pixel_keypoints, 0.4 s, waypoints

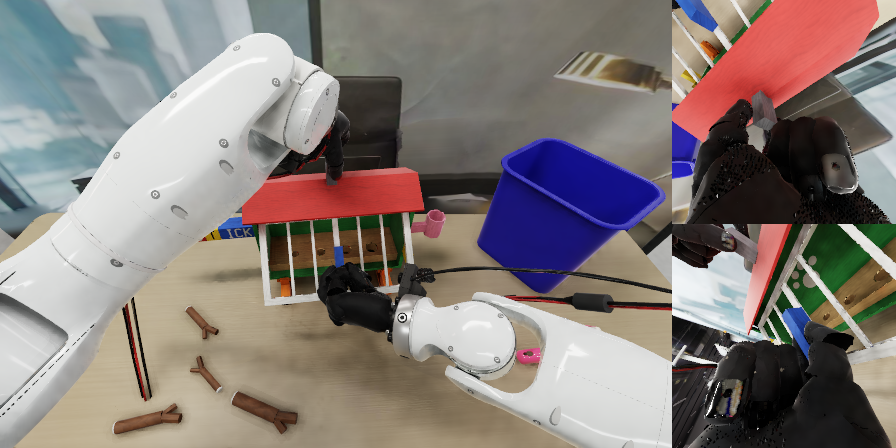R 6 81 542, -7 -44 90, 100 -3 7, 11, tips -14 -142 199, -12 -155 192, -21 -125 110, -6 -125 109, 8 -117 98. L -8 -101 530, 24 66 71, -11 -71 70, 39, tips -21 118 208, -8 167 201, -19 123 108, -9 124 94, 8 116 92. Camera 612, 0 -69 -72

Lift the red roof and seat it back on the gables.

R511643500498570500509569499t500500500i500500500 L466261423489362441492392429t500500500i500500500r500500500
